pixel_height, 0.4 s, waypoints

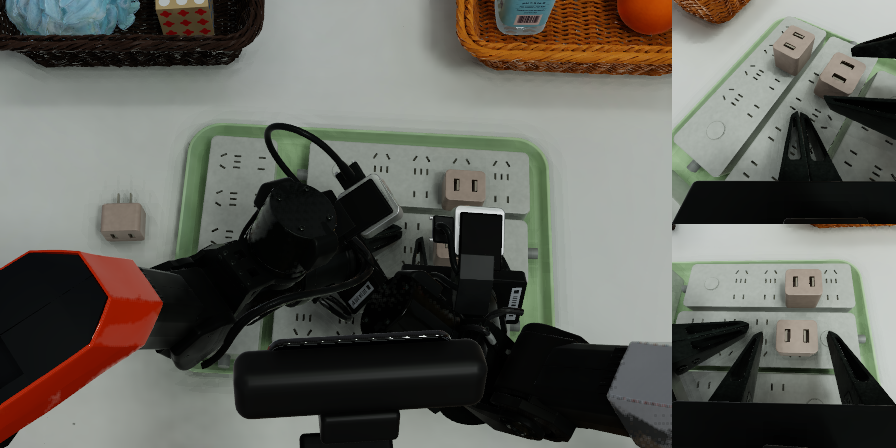R 124 785 263, 4 57 82, 100 1 -6, 60. L 63 802 284, 73 53 43, 51 0 -86, 0. Camera 852, 1 94 35, 100 -1 0

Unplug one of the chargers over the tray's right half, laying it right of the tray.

R454250050499501499496 L378256016494500508500
